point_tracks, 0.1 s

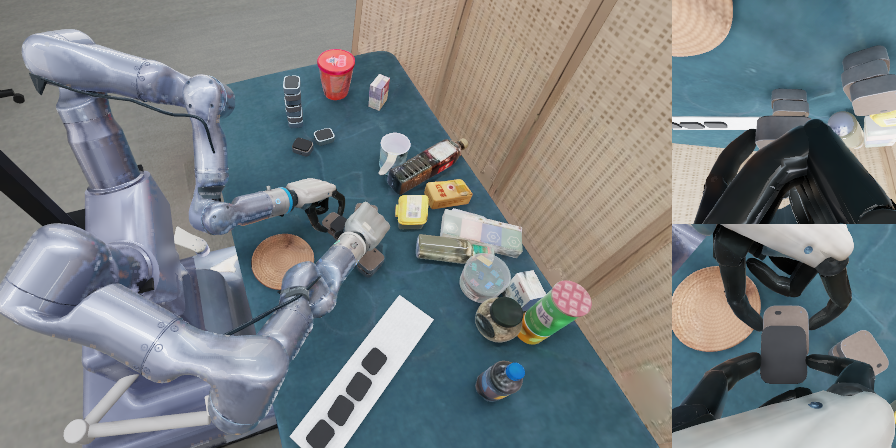R 23 8 915, -45 11 89, 64 -65 40, 39, tips 8 94 120, -3 127 144, -13 80 91, -31 83 85, -46 81 73. L -10 -5 951, 53 75 39, 63 -66 42, 46, tips 13 93 120, 31 131 139, 33 73 86, 42 80 64, 58 79 56. Camera 907, 0 -53 -85
0: (373.8, 221.2, 0.809)
1: (337.7, 235.8, 0.904)
2: (354.0, 219.0, 0.927)
3: (0.008, 0.094, 0.120)
4: (-0.003, 0.127, 0.144)
5: (-0.013, 0.080, 0.091)
6: (-0.031, 0.083, 0.085)
7: (-0.046, 0.081, 0.073)
10: (303.6, 182.0, 0.905)
11: (340.5, 213.2, 0.965)
12: (322.9, 231.3, 0.938)
13: (0.013, 0.093, 0.120)
14: (0.031, 0.131, 0.139)
15: (0.033, 0.073, 0.086)
16: (0.042, 0.080, 0.064)
17: (0.058, 0.079, 0.056)

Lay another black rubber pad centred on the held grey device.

0: (371.0, 219.2, 0.812)
1: (337.7, 231.4, 0.910)
2: (349.6, 219.3, 0.927)
10: (303.6, 182.0, 0.905)
11: (338.0, 215.8, 0.961)
12: (325.6, 228.6, 0.942)
13: (0.013, 0.092, 0.121)
14: (0.031, 0.132, 0.139)
